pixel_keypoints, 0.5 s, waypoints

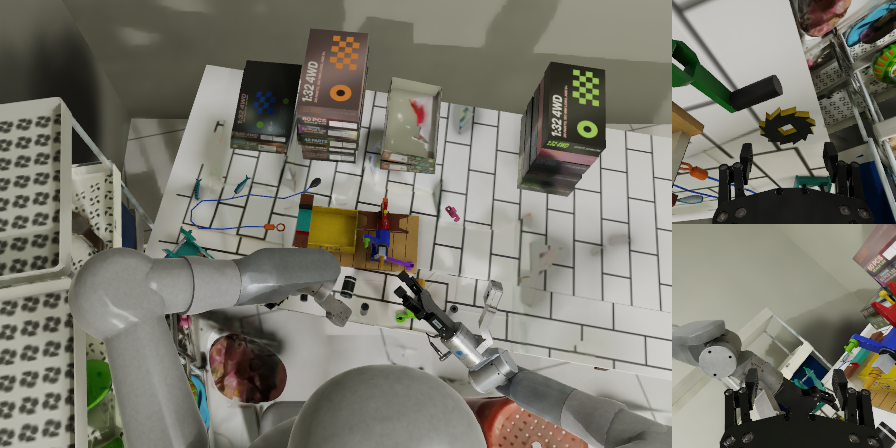R 134 122 1098, -71 -70 -9, 19 -31 93, 68. L -126 142 1231, -31 19 93, -50 80 -33, 65. Camera 1236, 2 -38 -93

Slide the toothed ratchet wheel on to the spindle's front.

R609653501567608496569579501 L457587500432621499455569501
